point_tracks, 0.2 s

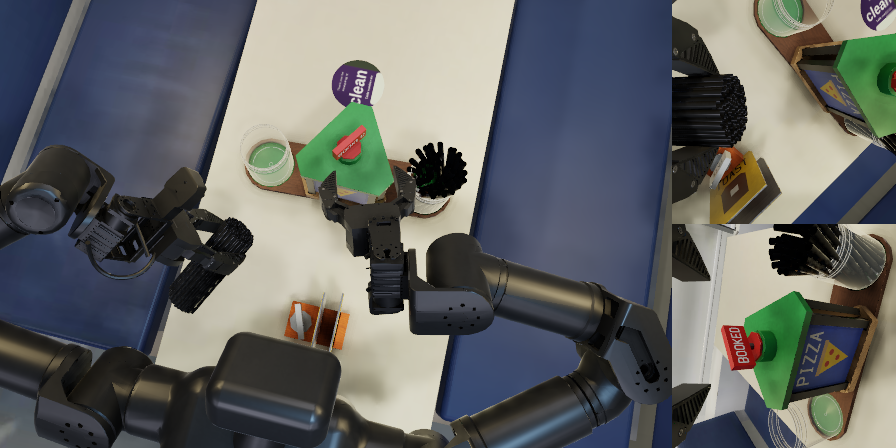R 47 -85 953, -4 -64 77, -100 8 1, 94. L -187 35 1013, 46 12 88, 51 77 -38, 66. Camera 1259, -1 -17 -98
0: (371.1, 218.1, 0.861)
1: (398.9, 169.6, 0.952)
2: (330.3, 175.4, 0.954)
10: (182.4, 236.7, 0.908)
11: (240.9, 263.1, 0.997)
12: (219.4, 225.1, 1.029)

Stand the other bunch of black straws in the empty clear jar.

0: (371.0, 218.2, 0.861)
1: (398.8, 169.6, 0.953)
2: (330.2, 175.4, 0.954)
10: (173.3, 215.2, 0.886)
11: (237.3, 232.9, 0.972)
12: (223.6, 204.7, 0.994)
